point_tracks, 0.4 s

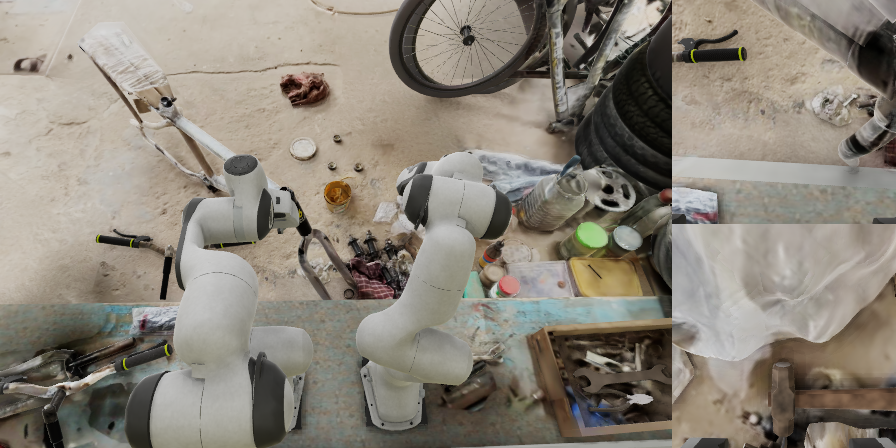R 308 -27 1424, -18 58 79, 62 69 -37, 49. L -195 18 1057, 0 50 87, 100 -6 3, 78. Camera 1390, 2 -48 -88
0: (434.2, 195.1, 1.329)
1: (414.9, 209.9, 1.437)
2: (428.3, 223.0, 1.412)
10: (254.9, 206.6, 0.953)
11: (281.4, 229.7, 1.058)
12: (244.6, 231.9, 1.055)

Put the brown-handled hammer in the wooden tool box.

0: (420.6, 217.3, 1.440)
1: (403.6, 229.5, 1.548)
2: (415.8, 241.9, 1.522)
